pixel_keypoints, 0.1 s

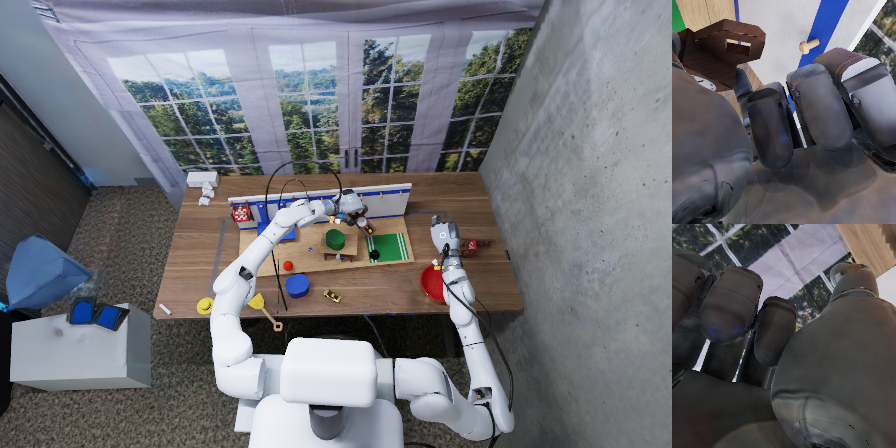R 386 10 1334, 38 -28 88, 7 96 27, 41, tips -59 -132 244, -56 -182 245, -21 -128 155, -1 -126 152, 16 -134 143. L 82 -25 1432, 6 28 96, 67 -72 17, 44, tips -76 147 217, -76 202 217, -33 154 119, -11 157 116, 4 170 108. Camera 1381, 0 -55 -83

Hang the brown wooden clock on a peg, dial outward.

R599519500604490499604518501t500500500i500500500r500500500 L523479502524485501520490507t500500500
